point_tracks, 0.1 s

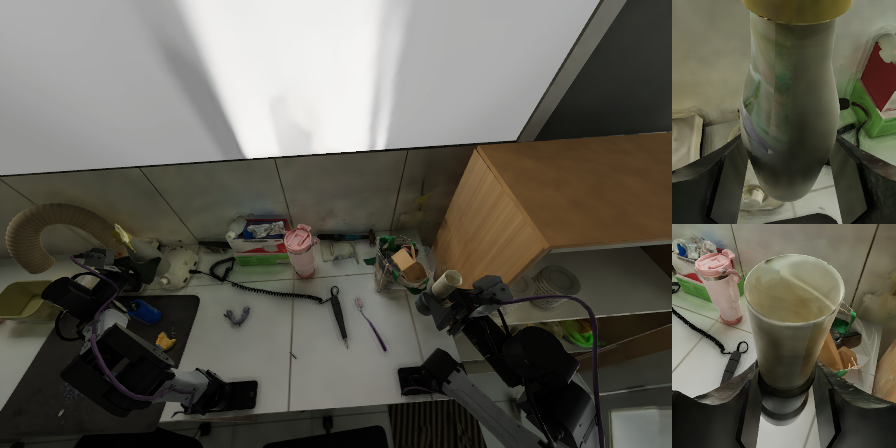R 220 150 558, -45 -65 61, 89 -35 29, 37. L -577 104 768, 17 -74 65, 99 13 -11, 63. Camera 884, -3 -62 -79
0: (479.1, 343.1, 0.485)
1: (425.3, 297.9, 0.550)
2: (445.6, 286.7, 0.567)
10: (117.2, 294.7, 0.691)
11: (158.4, 260.2, 0.764)
12: (133.8, 256.2, 0.773)

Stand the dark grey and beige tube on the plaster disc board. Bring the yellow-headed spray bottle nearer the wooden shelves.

0: (496.8, 368.2, 0.468)
1: (458.2, 310.4, 0.556)
2: (466.8, 308.8, 0.558)
10: (141.9, 295.0, 0.710)
11: (179.6, 263.3, 0.779)
12: (169.0, 259.4, 0.790)
